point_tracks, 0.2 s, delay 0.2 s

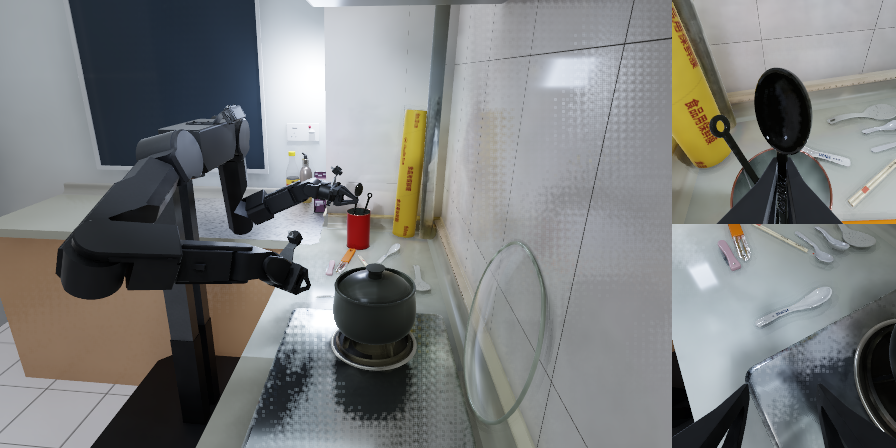R -93 149 1041, 44 40 80, 82 19 -54, 49. L 69 -86 1504, 94 30 -18, -29 37 -88, 6. Camera 614, 0 -94 -34
0: (272.3, 268.4, 0.944)
1: (288.9, 279.4, 1.059)
2: (310.0, 286.9, 1.022)
10: (324.5, 191.0, 1.526)
11: (354.1, 201.6, 1.493)
12: (355.9, 199.3, 1.516)

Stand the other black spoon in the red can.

0: (272.3, 268.4, 0.944)
1: (288.8, 279.5, 1.060)
2: (310.1, 287.0, 1.021)
10: (323.5, 194.5, 1.533)
11: (353.3, 205.0, 1.503)
12: (354.6, 203.1, 1.521)
